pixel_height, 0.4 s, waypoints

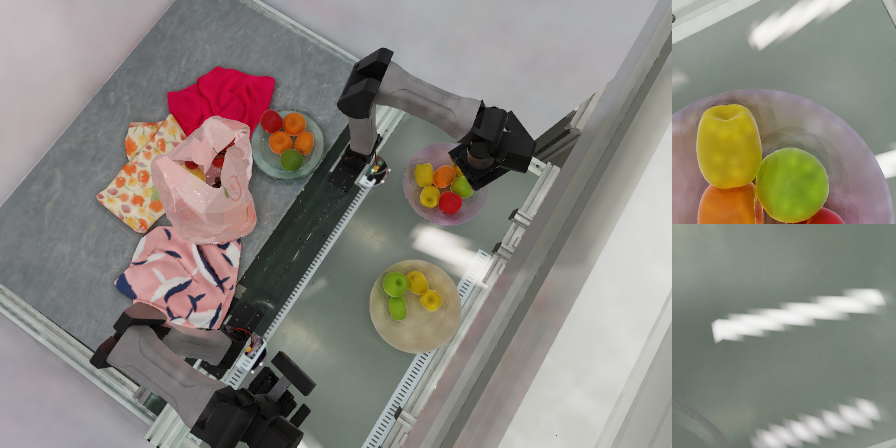R -143 852 -259, 18 97 -19, 74 -26 -61, 74. L 318 902 296, 33 94 12, 48 -6 -87, 62. Camera 1053, 0 98 19, 100 0 0

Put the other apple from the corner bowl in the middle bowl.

R267424202500500500500 L439193151503523499499
